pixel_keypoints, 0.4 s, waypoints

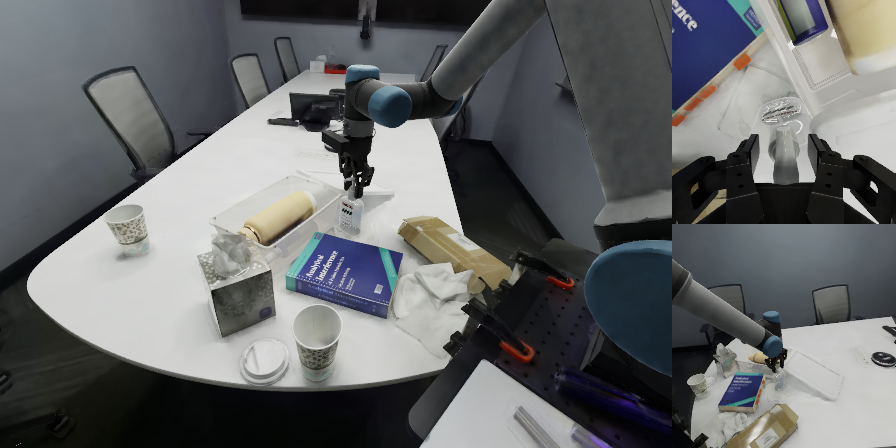R 47 -98 871, -4 83 56, -52 -50 69, 44. Camera 548, 4 -83 -56

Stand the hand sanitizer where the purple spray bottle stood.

R521383500520449516515444484
